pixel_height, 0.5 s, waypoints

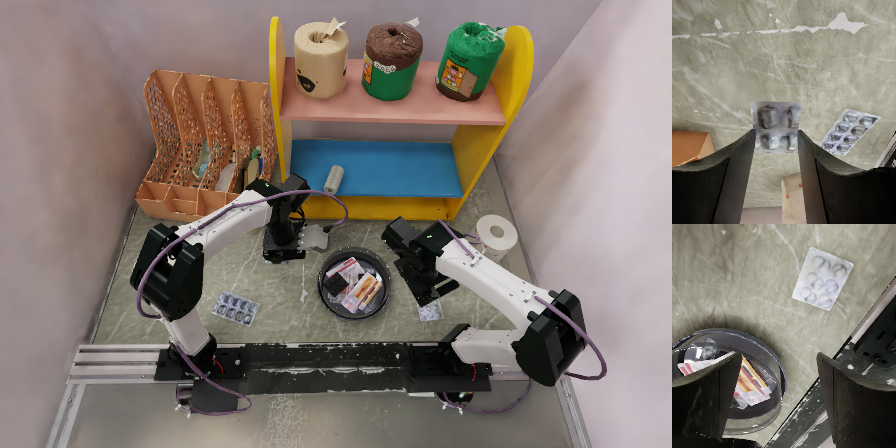R 230 839 338, 30 94 18, 43 3 -90, 72. L -112 849 425, 16 99 -3, -5 -3 -100, 39. Camera 944, 4 85 52, 100 -4 0

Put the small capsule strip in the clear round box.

R433302047491533517509 L311261097502492502489
